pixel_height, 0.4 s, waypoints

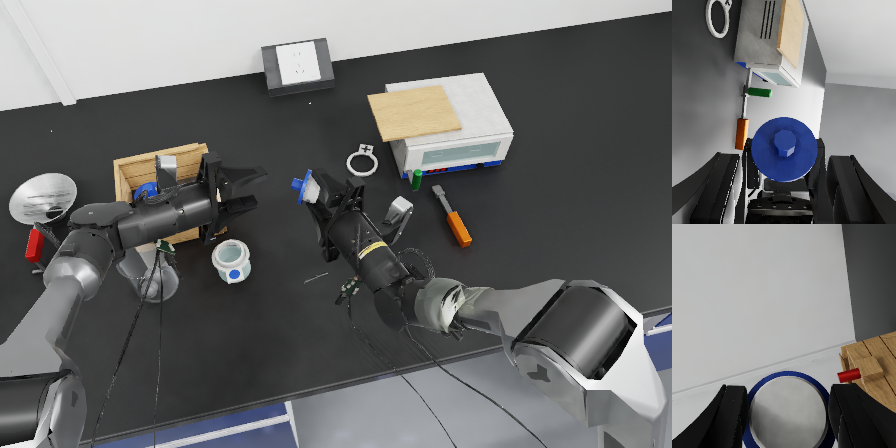R -27 615 483, -54 0 84, -22 97 -14, 39. L -121 591 467, 80 26 54, 22 -97 14, 40. Camera 778, 0 82 57, 100 0 0

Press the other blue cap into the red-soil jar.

R318191163500500500485 L260187182500500501501
